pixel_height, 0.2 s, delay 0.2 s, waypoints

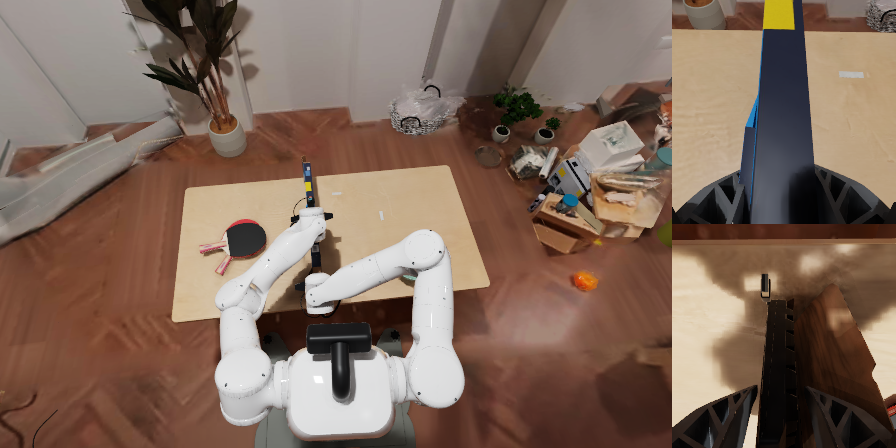R -50 1180 457, -6 87 49, -99 0 -11, 34. L -79 1171 708, -7 79 61, 99 0 12, 30. Camera 1301, 1 87 50, 100 -1 0

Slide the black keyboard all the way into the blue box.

R319287111517498502496 L312215130499500499470
